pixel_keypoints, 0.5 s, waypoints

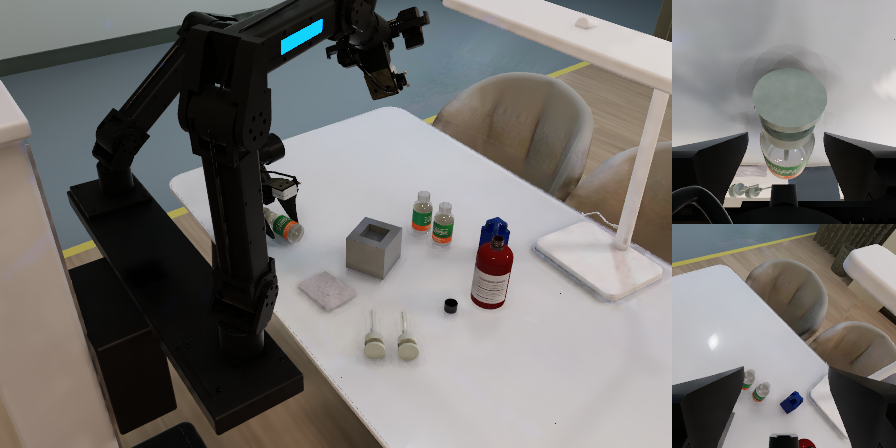R 94 -296 1070, 42 -3 91, 89 -17 -42, 65. L -123 8 1476, 45 89 11, 68 -42 60, 68. Camera 871, 0 -82 -57

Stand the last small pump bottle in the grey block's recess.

R529209500534245499578225501 L424436501455499493440512508
